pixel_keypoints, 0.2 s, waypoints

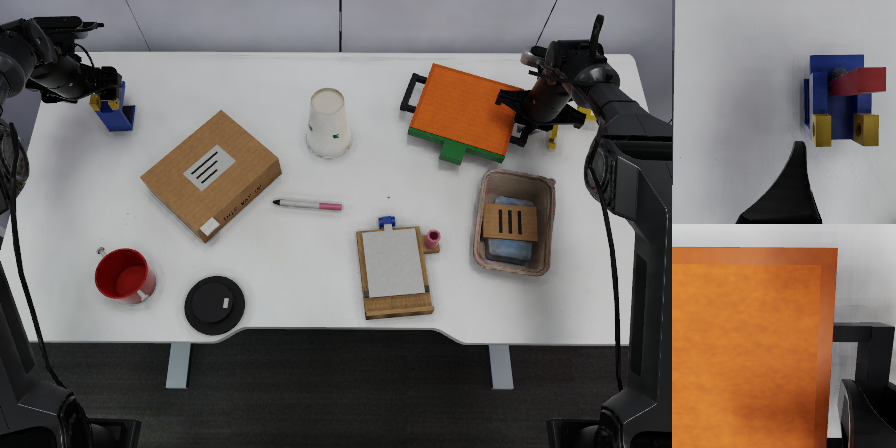R 346 -177 943, 6 23 97, 94 32 -13, 11. L -415 -224 898, 0 3 100, 100 -4 0, 65. Camera 857, -1 -39 -92

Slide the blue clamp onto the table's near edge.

R710318525684360521694365523 L224272500286304500235308500
